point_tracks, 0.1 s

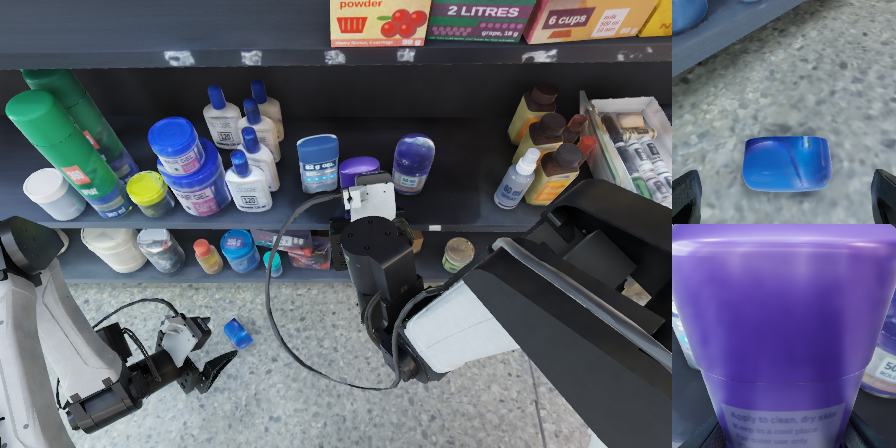R 38 -24 595, -9 -64 77, 99 -14 0, 51. L -219 210 757, 63 -25 74, 70 61 -38, 83. Camera 554, 0 -53 -85
0: (375.9, 267.2, 0.503)
1: (337.8, 211.0, 0.595)
2: (386.4, 204.1, 0.595)
10: (154.3, 372.6, 0.669)
11: (233.3, 359.0, 0.738)
12: (200.5, 319.2, 0.777)

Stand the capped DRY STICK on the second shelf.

0: (376.1, 241.4, 0.513)
1: (359.7, 178.1, 0.595)
2: (379.6, 177.9, 0.595)
10: (154.6, 373.8, 0.669)
11: (233.8, 360.6, 0.737)
12: (201.0, 320.9, 0.778)
